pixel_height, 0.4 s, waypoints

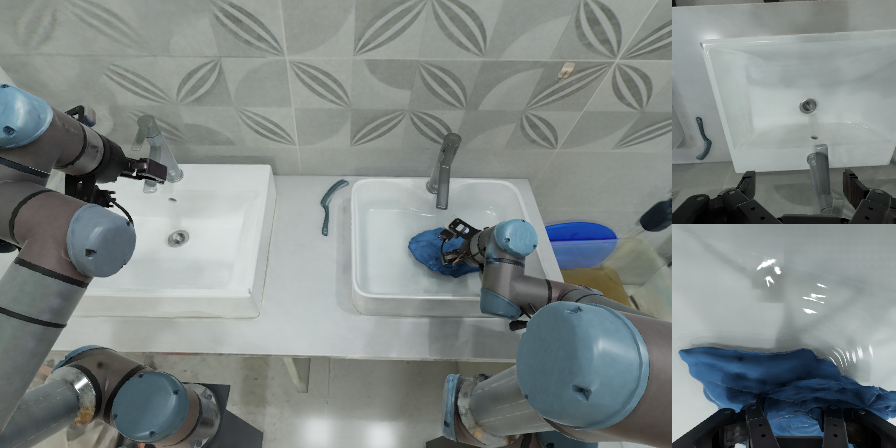R 328 905 505, -9 92 38, -97 1 -24, 49. L -386 561 490, 0 88 47, -100 -3 5, 87. Camera 970, 0 83 56, 100 0 0

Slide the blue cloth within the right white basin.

R455258064498500500451
